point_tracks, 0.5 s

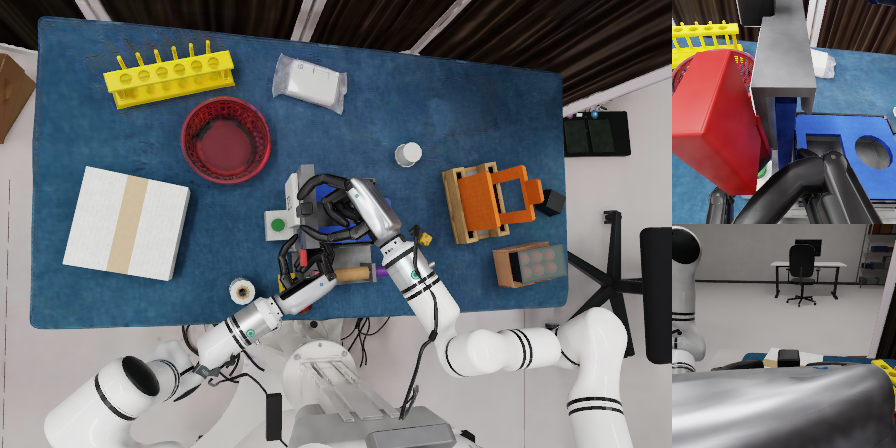R -48 -17 671, -99 9 -9, -9 -99 4, 36, tips -12 95 122, -29 125 146, -26 72 85, -38 80 64, -56 81 57. L -57 21 807, -17 -79 59, 98 -6 20, 22, tips 22 97 110, 48 121 136, 41 79 83, 54 82 67, 68 86 54. Camera 949, 25 -6 -97
0: (383.0, 205.5, 0.682)
1: (305.8, 231.1, 0.670)
2: (302.4, 193.7, 0.672)
3: (-0.012, 0.095, 0.122)
4: (-0.029, 0.125, 0.146)
5: (-0.026, 0.072, 0.085)
6: (-0.038, 0.080, 0.064)
7: (-0.056, 0.081, 0.057)
10: (313.7, 294.8, 0.737)
11: (315.6, 235.1, 0.812)
12: (292.7, 236.7, 0.803)
13: (0.022, 0.097, 0.110)
14: (0.048, 0.121, 0.136)
15: (0.041, 0.079, 0.083)
16: (0.054, 0.082, 0.067)
17: (0.068, 0.086, 0.054)

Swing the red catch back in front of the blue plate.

0: (402.4, 203.5, 0.686)
1: (326.3, 231.4, 0.675)
2: (322.3, 189.6, 0.678)
4: (-0.029, 0.124, 0.146)
10: (314.7, 305.9, 0.736)
11: (318.4, 245.0, 0.812)
12: (291.7, 247.0, 0.802)
13: (0.022, 0.097, 0.109)
14: (0.048, 0.120, 0.135)
